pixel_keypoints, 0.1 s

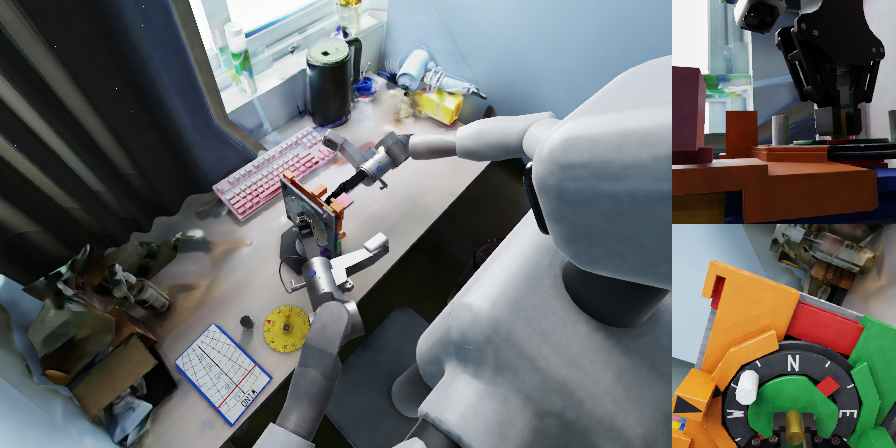R -32 -37 800, -70 60 -39, -25 30 92, 11. L -76 -17 745, -28 -70 66, 15 65 75, 0. Camera 798, 0 -52 -85

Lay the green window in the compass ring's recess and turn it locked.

R522434501488473506486478494 L479551500
